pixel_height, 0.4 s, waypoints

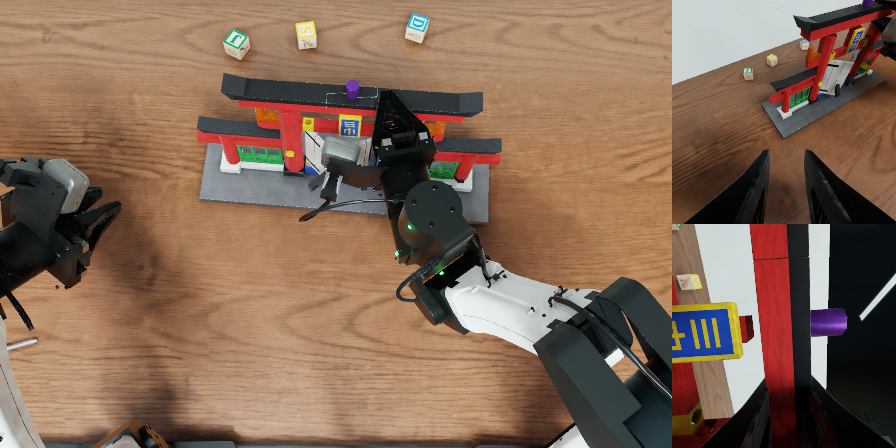R 72 665 389, -19 -3 98, 0 -100 -3, 24. L -254 665 259, 52 50 69, 80 0 -60, 29. Camera 885, 1 94 33, 100 -1 0

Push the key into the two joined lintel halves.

R390105216500501500487 L102203220500500500501
